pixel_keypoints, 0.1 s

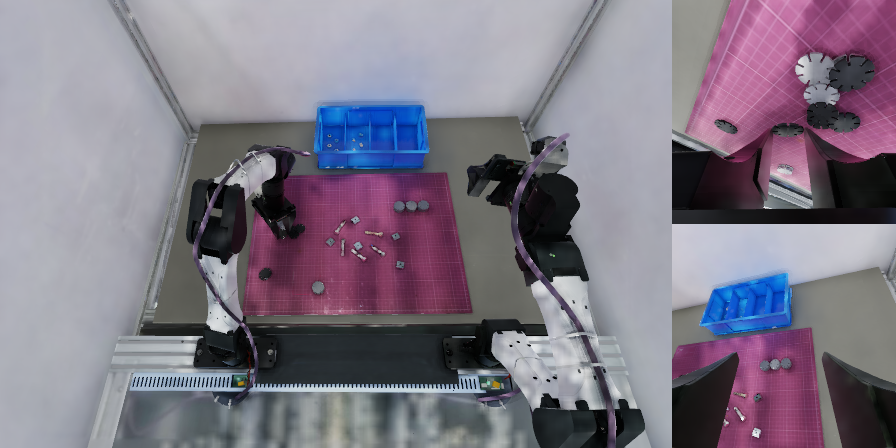R 327 -109 767, -5 -78 63, 97 10 21, 84. L -158 18 1045, -11 61 79, 77 -44 45, 30. Camera 957, -4 -48 -88

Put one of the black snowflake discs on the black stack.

R675487500 L442485458450518464437524475
